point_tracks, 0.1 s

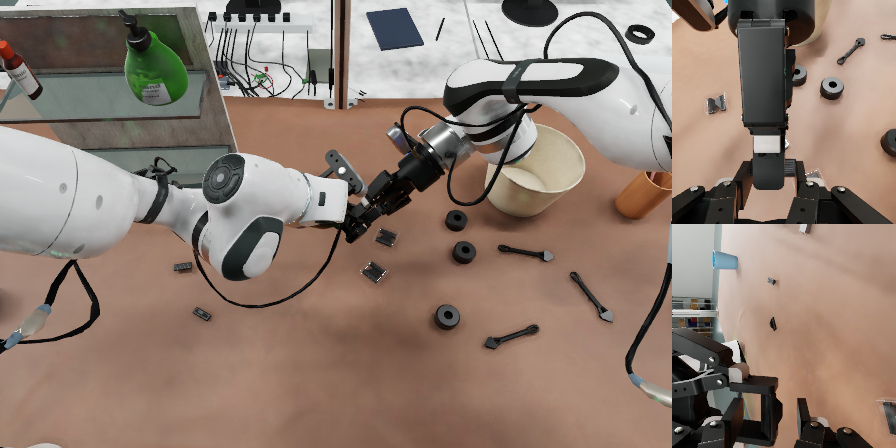R 53 -16 837, -76 62 19, 42 25 87, 48. L 46 -12 834, 56 13 82, 50 74 -46, 40. Camera 887, 1 -53 -85
0: (410.7, 176.9, 0.814)
1: (356.1, 210.9, 0.807)
2: (368.7, 220.2, 0.867)
10: (323.8, 208.0, 0.736)
11: (367.1, 229.1, 0.821)
12: (351.4, 207.1, 0.848)

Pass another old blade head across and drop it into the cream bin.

0: (410.3, 178.0, 0.814)
1: (355.8, 212.4, 0.808)
2: (368.7, 221.4, 0.867)
10: (323.7, 208.1, 0.736)
11: (361.7, 221.7, 0.830)
12: (356.5, 214.3, 0.839)
